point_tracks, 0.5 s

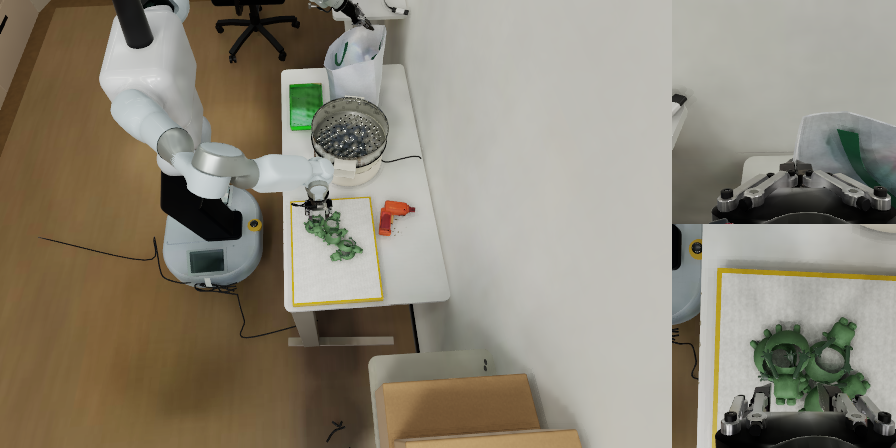R -62 -19 1461, -3 42 91, 100 -7 6, 48. L 148 -796 1656, 73 25 64, 6 90 -42, 3. Camera 1415, 0 -45 -89
0: (318.4, 203.0, 1.352)
1: (309.3, 219.3, 1.459)
2: (328.2, 217.9, 1.463)
10: (351.7, 11.5, 1.579)
11: (372.6, 30.7, 1.651)
12: (372.0, 26.8, 1.660)

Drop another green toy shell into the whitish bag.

0: (316.1, 211.7, 1.389)
1: (308.7, 231.1, 1.489)
2: (326.3, 226.6, 1.498)
10: (351.7, 11.4, 1.578)
11: (372.6, 30.4, 1.651)
12: (372.1, 27.0, 1.660)
